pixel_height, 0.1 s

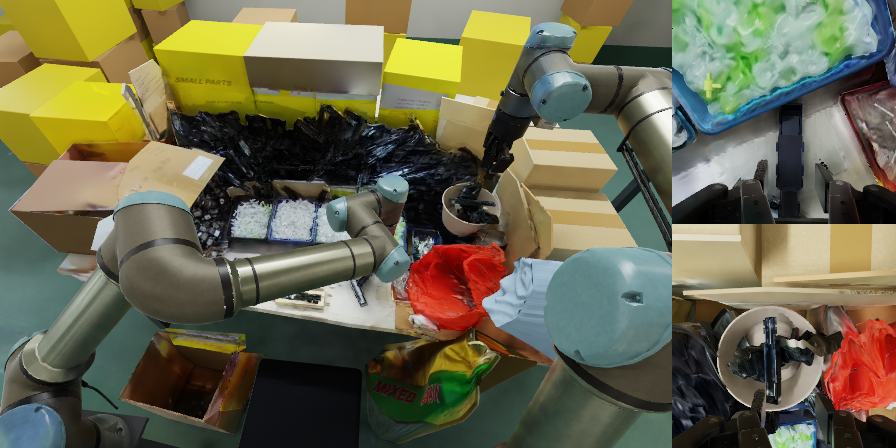R 384 531 622, 0 100 0, -10 0 -99, 44. L 105 816 515, -8 99 -7, 83 2 -56, 42. Camera 864, 0 77 64, 100 0 0

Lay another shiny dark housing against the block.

R487170333500500500499 L370267042500500500500
